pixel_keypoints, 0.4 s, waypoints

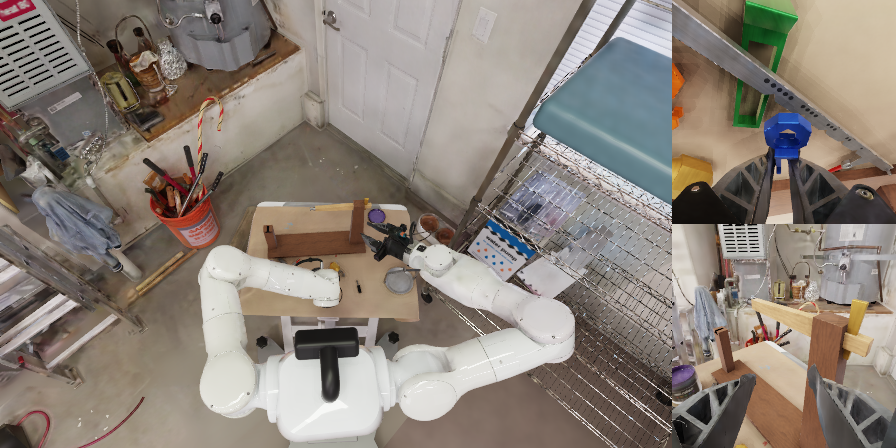R 96 17 1168, -74 -38 56, 64 -65 40, 39. L -79 180 1340, -20 -4 98, -98 0 -20, 12. Camera 1283, 2 -50 -86

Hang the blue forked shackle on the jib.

R561531500523519498536498502 L477552448473558454478556451
